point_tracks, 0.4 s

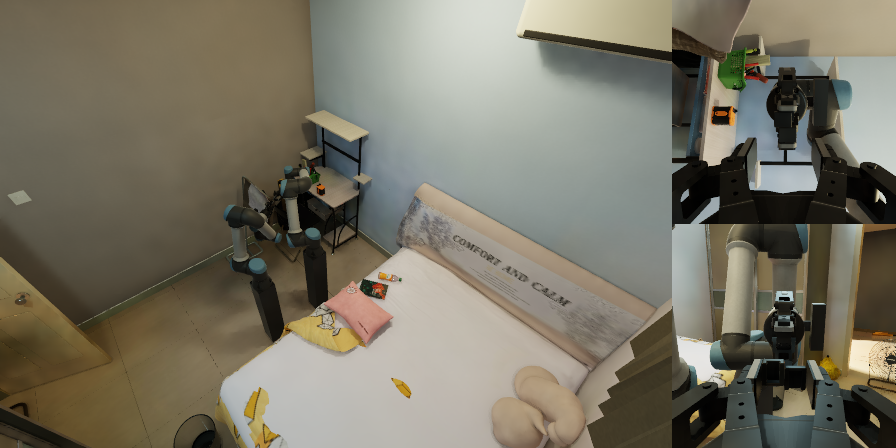R -493 -213 2606, -33 63 -70, -94 -22 25, 34. L -522 -155 2547, 34 -63 70, 0 -74 -67, 45. Camera 2666, -1 -74 -67
0: (283.6, 190.5, 2.690)
1: (280.0, 199.2, 2.599)
2: (274.2, 197.9, 2.613)
10: (265.0, 213.9, 2.463)
11: (271.7, 201.9, 2.525)
12: (272.8, 208.1, 2.568)

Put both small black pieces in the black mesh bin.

0: (283.6, 190.5, 2.691)
1: (278.3, 198.7, 2.604)
2: (276.1, 198.3, 2.610)
10: (266.4, 212.1, 2.479)
11: (273.0, 200.2, 2.540)
12: (274.1, 206.3, 2.584)
